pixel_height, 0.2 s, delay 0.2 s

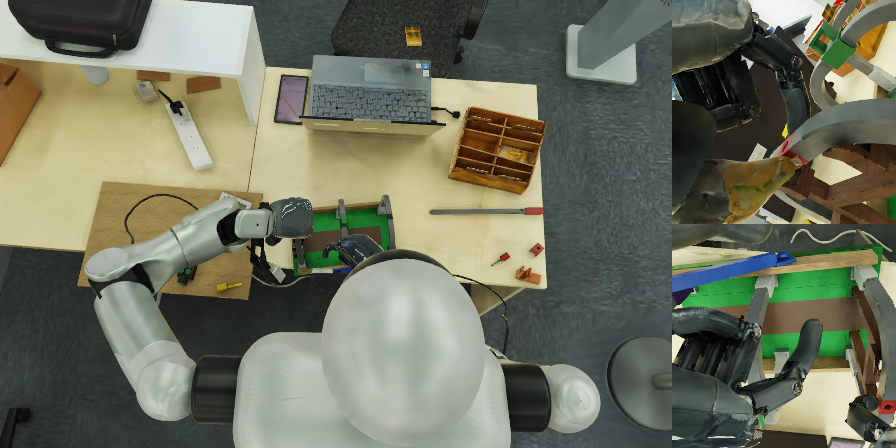R -8 1165 293, -49 86 -15, -45 -10 89, 55, tips 24 100 131, 18 160 138, 2 107 74, -19 110 78, -39 109 74. L -93 1169 402, -4 86 51, -99 2 -11, 13, tips 56 -117 110, 55 -137 127, 28 -105 67, 7 -114 72, -12 -119 68. Camera 1323, 0 94 33, 100 0 0

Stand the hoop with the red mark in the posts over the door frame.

R334270159500500500505t500500500i500499500 L298227147500500500487t500500500
